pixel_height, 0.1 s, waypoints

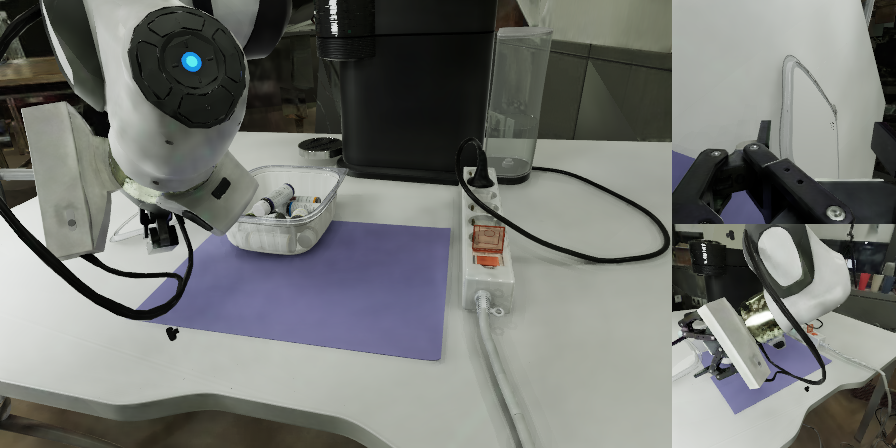R -249 226 524, -47 55 69, -18 -82 54, 75. Camera 301, -2 45 89, 100 5 0

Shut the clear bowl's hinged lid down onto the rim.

R152211049499502498513
